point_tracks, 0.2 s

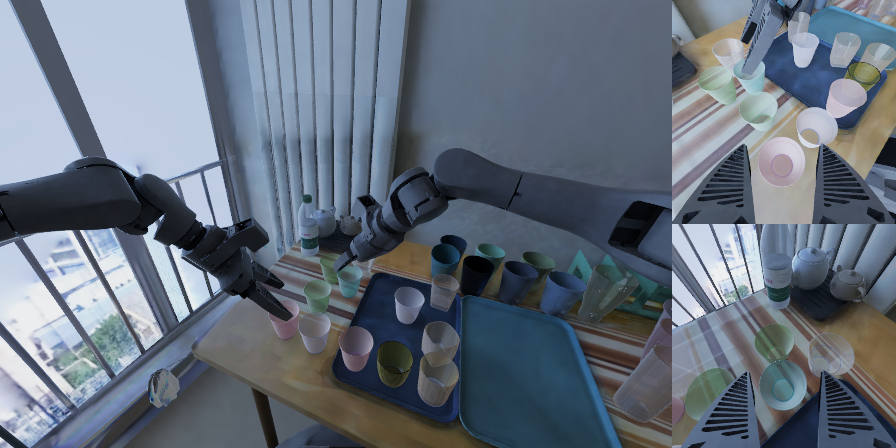R 45 106 746, -28 46 84, 87 -25 43, 89. L -124 173 625, 54 62 58, 33 47 -82, 92. Base. Camera 580, 0 -87 -50
0: (369.1, 245.0, 0.645)
1: (335.0, 268.8, 0.722)
2: (368.4, 256.4, 0.769)
10: (244.1, 272.3, 0.556)
11: (286.7, 317.3, 0.580)
12: (278.3, 283.2, 0.671)
base: (0.000, 0.000, 0.000)

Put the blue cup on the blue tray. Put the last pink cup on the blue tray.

0: (366.2, 244.1, 0.648)
1: (332.5, 267.8, 0.725)
2: (366.2, 255.7, 0.772)
10: (243.4, 272.1, 0.557)
11: (286.2, 317.0, 0.580)
12: (277.6, 282.8, 0.672)
